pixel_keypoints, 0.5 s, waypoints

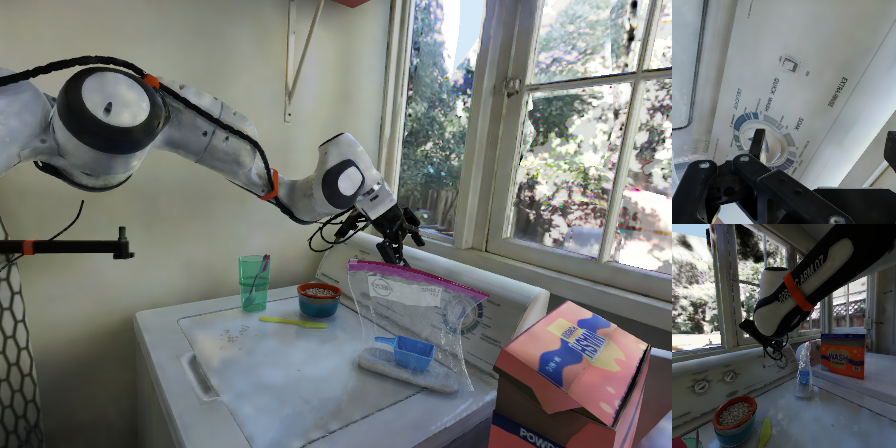R 190 82 864, 58 76 30, 50 -62 61, 84. Camera 414, 8 -98 -17

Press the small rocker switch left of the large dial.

R553502495571585490589538496
